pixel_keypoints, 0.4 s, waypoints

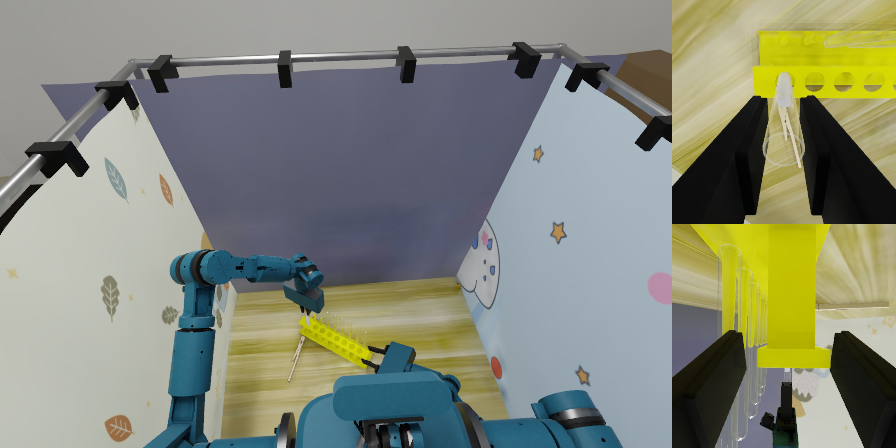R 118 477 1154, -78 -5 62, -50 64 -58, 45. L -109 317 1168, 1 69 73, 88 34 -34, 16. Camera 1258, -2 -68 -73

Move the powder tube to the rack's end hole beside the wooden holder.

R563713491536681485529700492 L469607512474634513469630510
